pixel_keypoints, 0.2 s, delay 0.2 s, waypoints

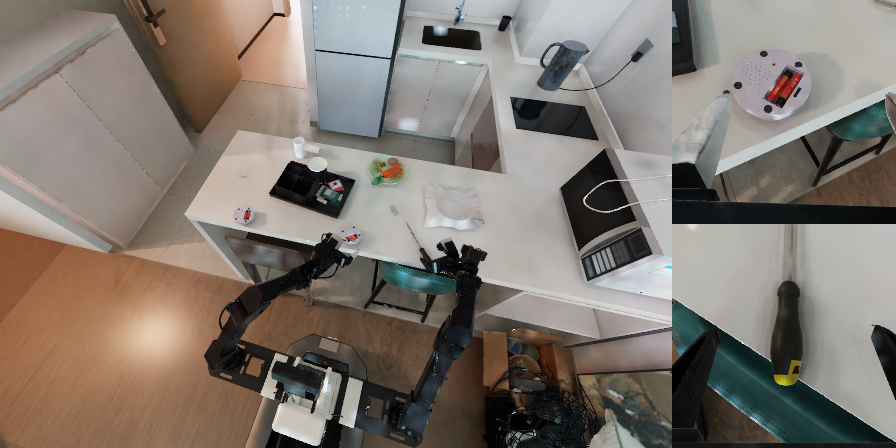R 385 126 1050, -27 -27 92, 94 -29 19, 101. L 34 78 1024, 59 -45 68, 78 53 -33, 101. Camera 1023, 0 -53 -85

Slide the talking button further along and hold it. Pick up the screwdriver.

R617567500582555499610540501 L493545537522534535499509533
